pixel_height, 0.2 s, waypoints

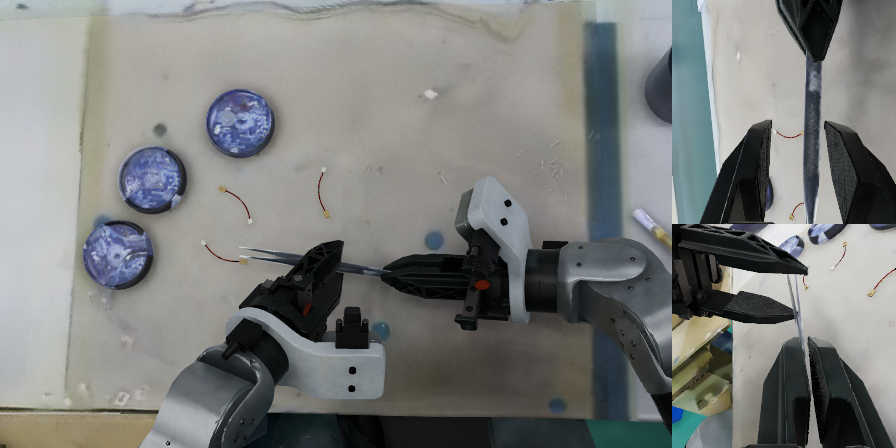R -28 654 48, -97 25 8, 22 61 77, 3. L -74 649 55, 42 65 63, -8 72 -69, 29. Camera 713, -12 98 14, 99 12 0

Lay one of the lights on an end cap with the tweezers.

R405258055508496498497 L338259057489495505501
